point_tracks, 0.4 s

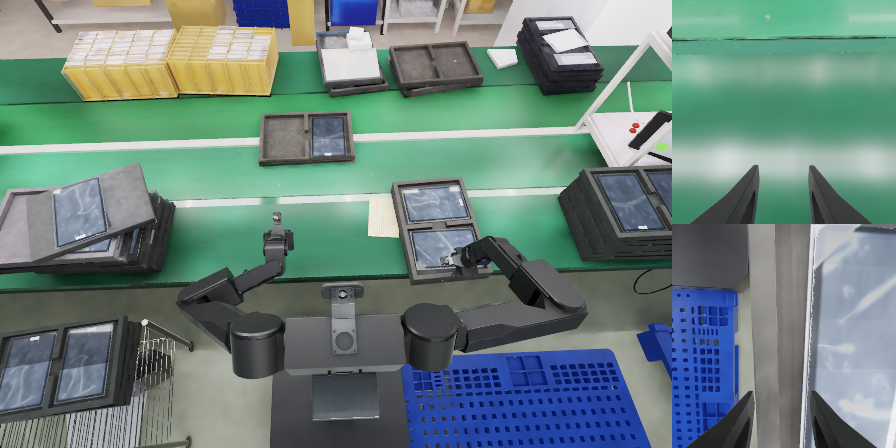R 429 166 1303, -27 44 86, -10 -90 43, 37. L -199 36 1300, -4 -29 96, 100 -3 3, 32. Camera 1309, 1 -48 -88
0: (472.7, 257.6, 1.200)
1: (455.1, 276.9, 1.291)
2: (451.3, 262.0, 1.315)
10: (277.6, 245.0, 1.185)
11: (288.6, 233.6, 1.301)
12: (274.3, 233.9, 1.299)

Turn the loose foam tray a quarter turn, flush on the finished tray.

0: (472.8, 260.7, 1.202)
1: (455.4, 281.1, 1.289)
2: (451.2, 265.1, 1.317)
